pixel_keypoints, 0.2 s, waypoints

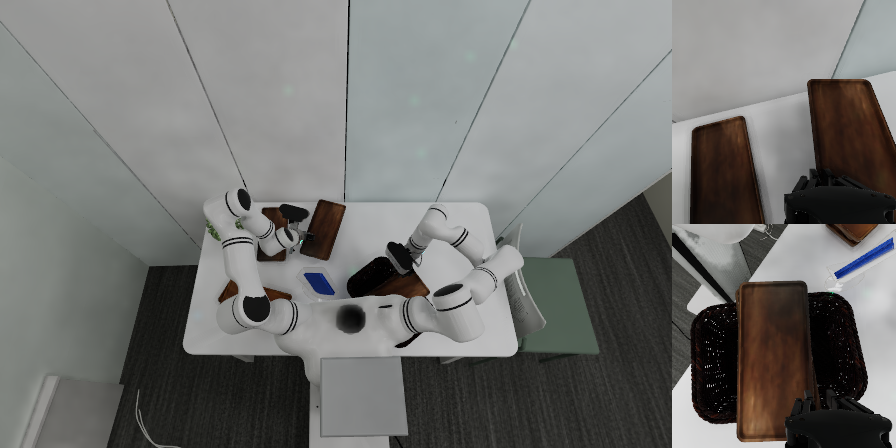R 216 163 1208, -16 55 82, -52 -75 40, 17. L -114 39 1332, 16 -3 99, 96 25 -15, 6. Camera 1305, -2 -46 -89

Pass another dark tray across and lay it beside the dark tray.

R573546500566580498558563502 L454521526463517525459517523
